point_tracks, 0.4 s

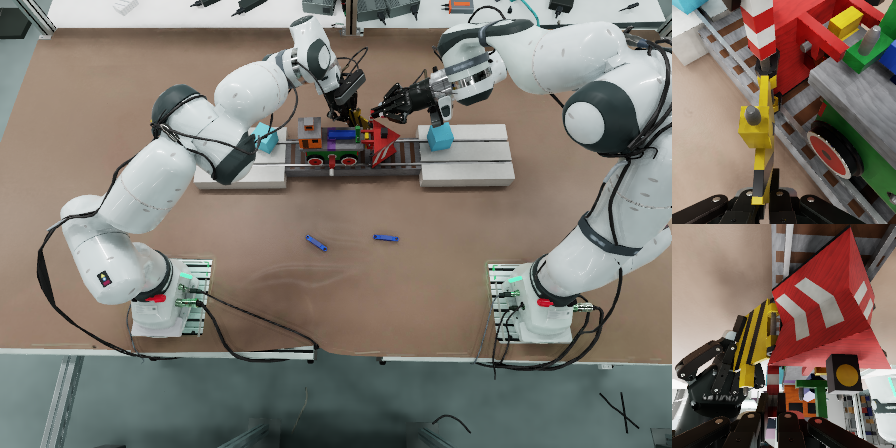R 118 -327 1165, -86 22 46, 5 93 -35, 11. L 50 -328 1289, 40 59 70, -63 73 -26, 5. Camera 1157, -2 -36 -93
0: (415.3, 97.7, 1.110)
1: (375.9, 108.2, 1.171)
2: (376.7, 116.9, 1.160)
10: (336.4, 92.3, 1.206)
11: (348.9, 125.4, 1.286)
12: (353.7, 120.2, 1.293)

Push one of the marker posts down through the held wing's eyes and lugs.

0: (413.9, 98.5, 1.115)
1: (374.9, 110.2, 1.174)
2: (375.4, 115.9, 1.167)
10: (336.1, 92.0, 1.206)
11: (347.2, 126.7, 1.284)
12: (354.9, 118.3, 1.295)
